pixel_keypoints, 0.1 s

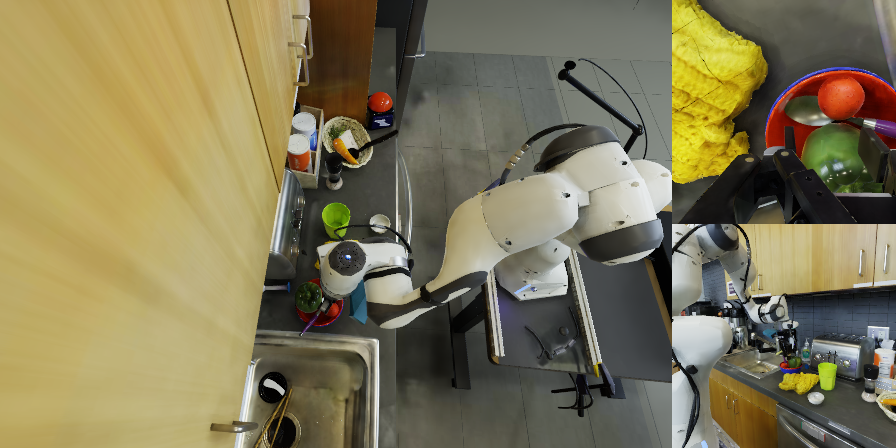R -10 198 1008, -9 39 92, -49 78 -38, 50. Camera 1226, -1 -45 -89

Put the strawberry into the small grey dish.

R498603498500605497489633500
